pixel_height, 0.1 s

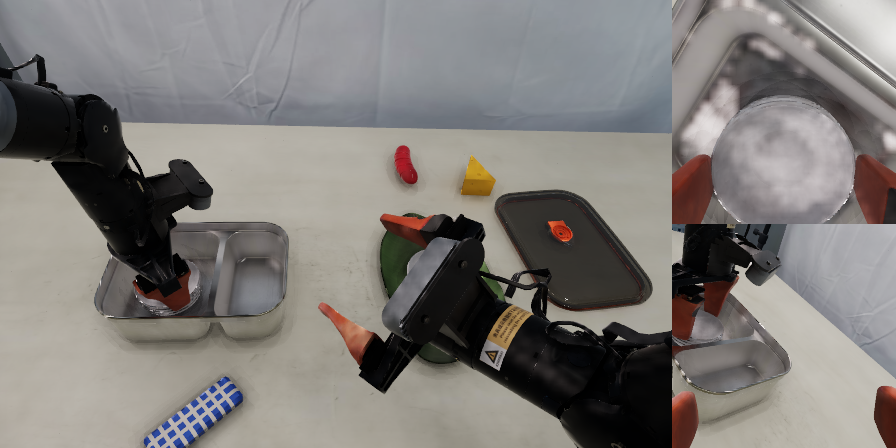R 33 329 273, -70 21 68, 57 -40 72, 96. L -200 440 348, 10 99 5, 60 -2 -80, 78. Camera 485, 1 70 71, 100 -2 0

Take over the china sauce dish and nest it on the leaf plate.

R364268156500500500501 L159260076500500500487
